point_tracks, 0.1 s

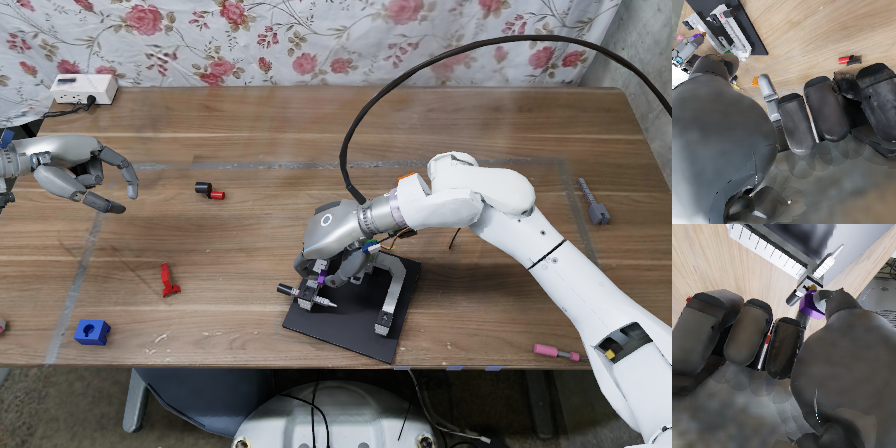R -24 94 817, -8 61 79, 88 41 -22, 7, tips -45 -146 234, -45 -161 234, -18 -133 140, 0 -134 138, 15 -145 126. L -325 -34 754, 58 70 41, 14 -58 80, 27, tips -61 146 218, -61 181 219, -27 150 121, -12 153 121, 8 162 108. Camera 866, 0 -55 -84
0: (326.3, 237.9, 0.723)
1: (314.5, 276.6, 0.821)
2: (328.6, 283.6, 0.814)
3: (-0.045, -0.146, 0.234)
4: (-0.045, -0.161, 0.234)
5: (-0.018, -0.133, 0.140)
6: (0.000, -0.134, 0.138)
7: (0.015, -0.145, 0.126)
10: (61.8, 141.7, 0.705)
11: (132.2, 193.6, 0.772)
12: (117.5, 210.1, 0.735)
13: (-0.061, 0.146, 0.218)
14: (-0.061, 0.181, 0.219)
15: (-0.027, 0.150, 0.121)
16: (-0.012, 0.153, 0.121)
17: (0.008, 0.162, 0.108)

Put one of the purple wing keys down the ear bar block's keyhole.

0: (318.4, 235.0, 0.725)
1: (308.5, 277.0, 0.819)
2: (318.9, 282.2, 0.815)
10: (61.8, 141.6, 0.705)
11: (132.6, 193.2, 0.773)
12: (117.2, 210.5, 0.734)
